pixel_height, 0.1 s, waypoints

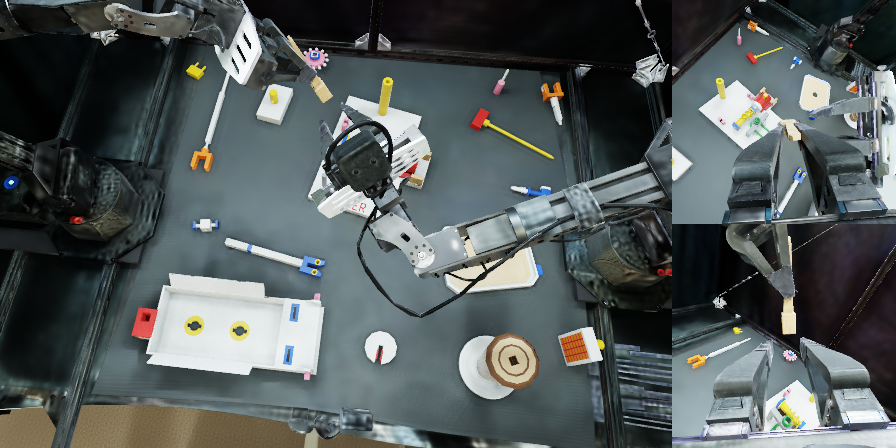R 4 505 352, -47 3 88, 82 -35 45, 27. L -32 466 396, 79 60 13, 37 -29 -88, 7. Camera 802, 1 93 38, 100 -1 0

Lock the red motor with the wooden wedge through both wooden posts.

R341119301500499500502 L306070337499500500493
